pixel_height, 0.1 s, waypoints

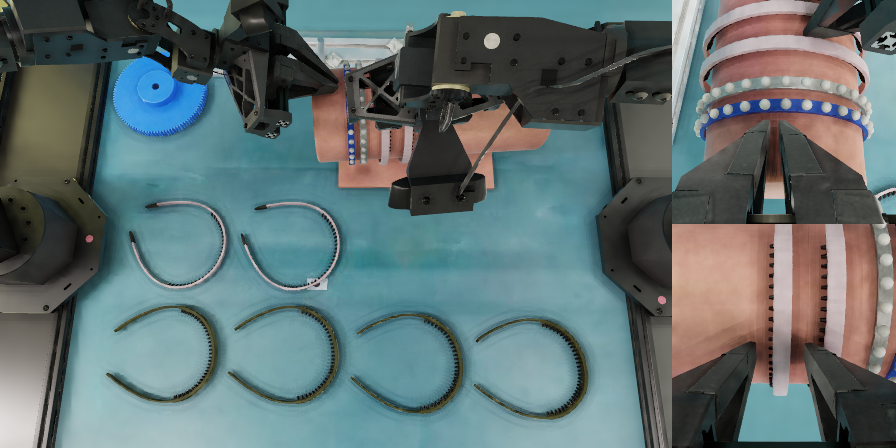R 74 483 275, -1 94 35, -100 1 -8, 27. L -20 479 302, 84 54 5, 5 1 -100, 0. Camera 690, -2 96 26, 100 2 0

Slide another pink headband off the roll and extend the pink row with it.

R412105204500501498473 L326089198499501504500
